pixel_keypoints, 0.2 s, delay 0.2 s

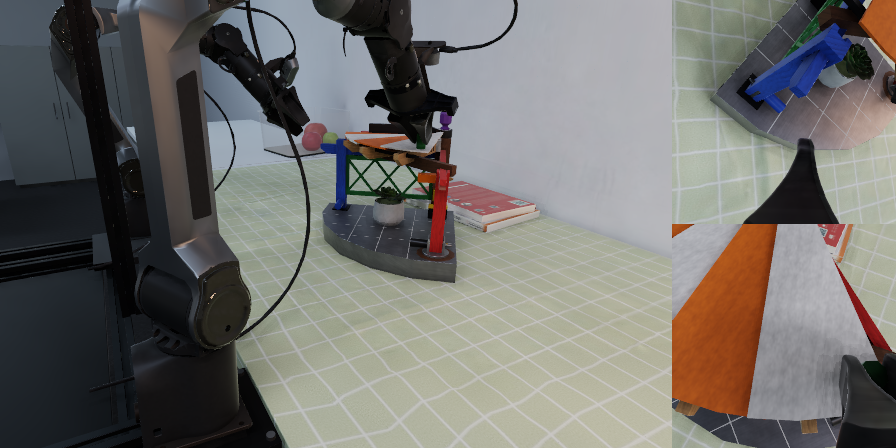R 136 -144 717, 38 54 75, 79 23 -56, 14. L -74 -202 903, 69 72 9, 30 -17 -94, 49. Camera 337, 0 -94 -34

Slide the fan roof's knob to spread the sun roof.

R578277491591365488607367490 L422285500468340497460361503
